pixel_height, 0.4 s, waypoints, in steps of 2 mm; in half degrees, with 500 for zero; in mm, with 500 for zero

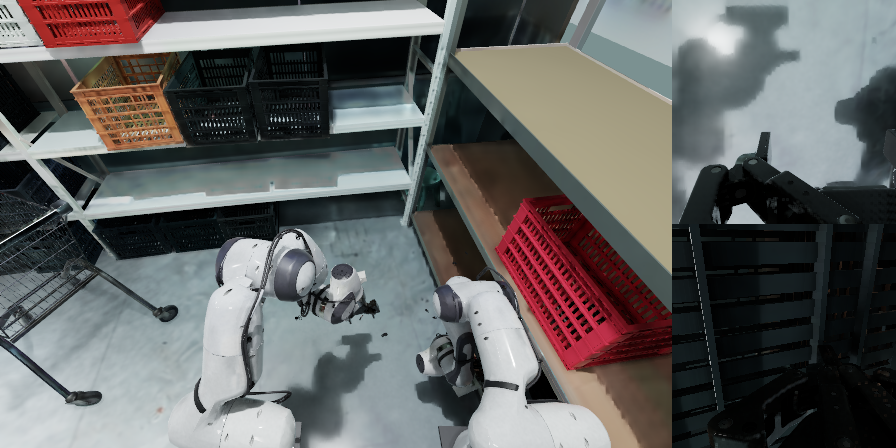R 615 1361 468, 92 38 11, -38 92 -4, 0. L 85 1136 562, 23 97 3, 96 -23 13, 87. Camera 1607, -1 73 68, 100 1 0

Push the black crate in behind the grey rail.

R492364122500500500500 L362319236500500500501
